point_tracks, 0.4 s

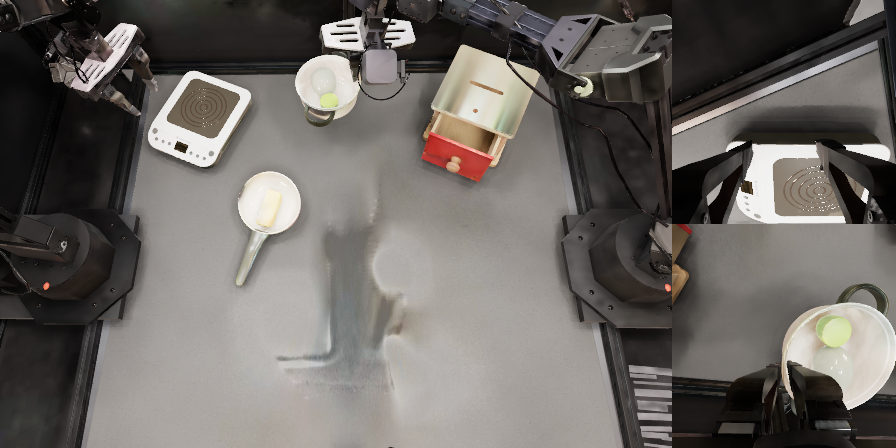R 39 -267 808, -11 37 92, -98 13 -17, 4. L -362 -235 844, 21 41 89, 41 -86 30, 51. Camera 766, -3 -35 -94
0: (369.8, 23.3, 0.697)
1: (364.3, 75.1, 0.810)
2: (351.1, 76.2, 0.806)
10: (100.0, 50.7, 0.737)
11: (153.3, 84.2, 0.854)
12: (133.1, 113.6, 0.833)

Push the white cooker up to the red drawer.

0: (369.8, 23.2, 0.697)
1: (363.1, 75.2, 0.810)
2: (352.3, 76.0, 0.806)
10: (108.8, 63.2, 0.767)
11: (159.3, 93.9, 0.884)
12: (139.7, 122.8, 0.862)
